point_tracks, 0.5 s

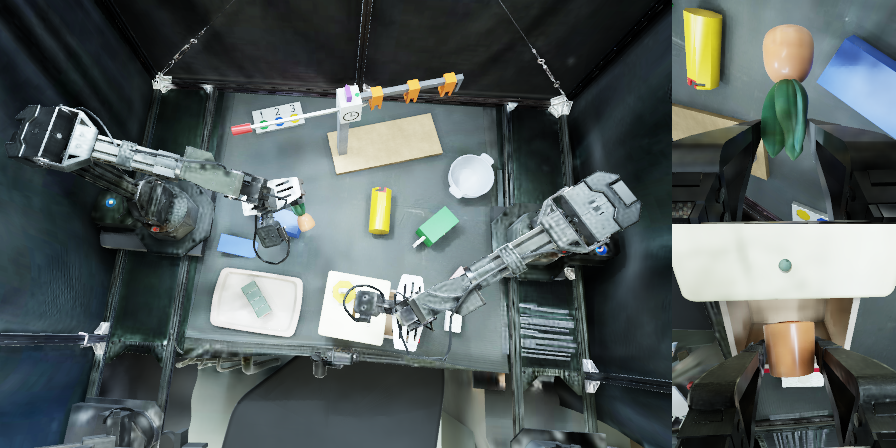R 155 208 911, 0 27 96, 17 -95 27, 37. L -96 -53 952, 44 13 89, -88 27 40, 30. Camera 1054, 0 -27 -96
0: (414.0, 312.1, 0.796)
1: (402.5, 328.1, 0.903)
2: (405.5, 302.7, 0.919)
10: (265.3, 191.7, 0.846)
11: (286.8, 204.8, 0.962)
12: (304.5, 198.6, 0.942)

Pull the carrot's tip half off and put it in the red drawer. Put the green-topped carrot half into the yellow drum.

0: (408.8, 313.5, 0.845)
1: (399.7, 320.2, 0.958)
2: (400.8, 311.8, 0.964)
10: (262.4, 197.7, 0.824)
11: (288.2, 197.5, 0.938)
12: (295.6, 197.2, 0.930)
